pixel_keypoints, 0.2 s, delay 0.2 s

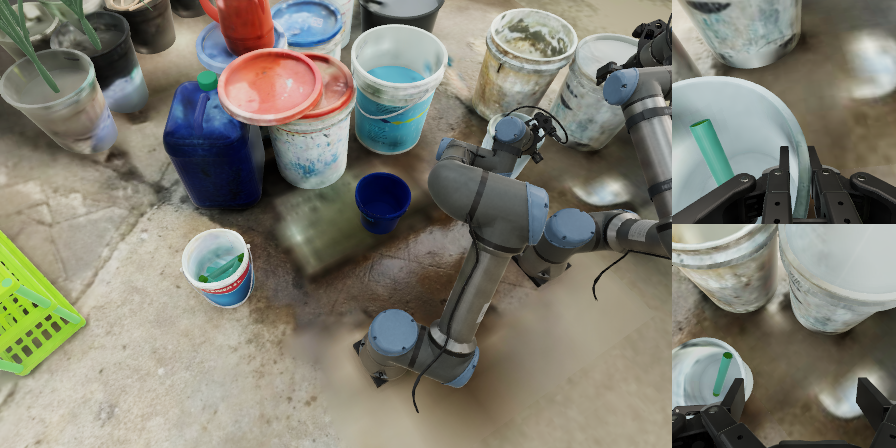R 799 -399 1198, 8 6 100, 98 17 -9, 87. L 661 -246 1402, 60 5 80, 44 82 -38, 15. Camera 1249, 0 -52 -85

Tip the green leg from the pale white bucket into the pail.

R803266500 L689374488699389491695382487
